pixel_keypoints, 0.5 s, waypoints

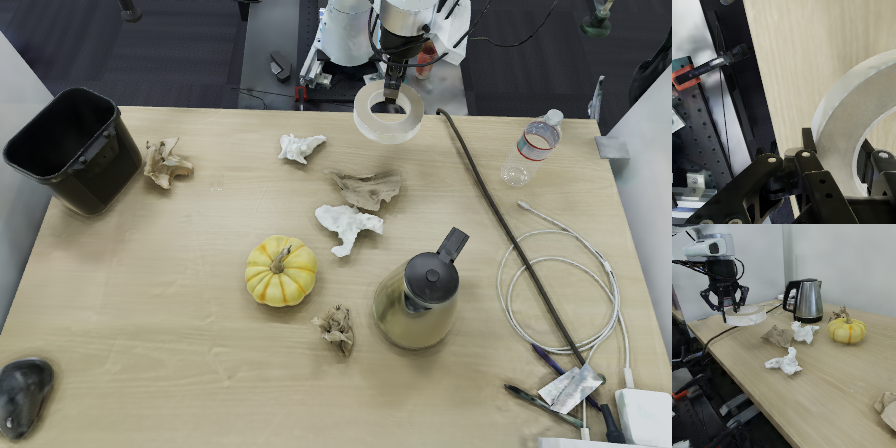R 110 -258 840, 0 42 91, -23 88 -41, 30. Camera 766, 1 -45 -89

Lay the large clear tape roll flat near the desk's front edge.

R578275625569332600568343615
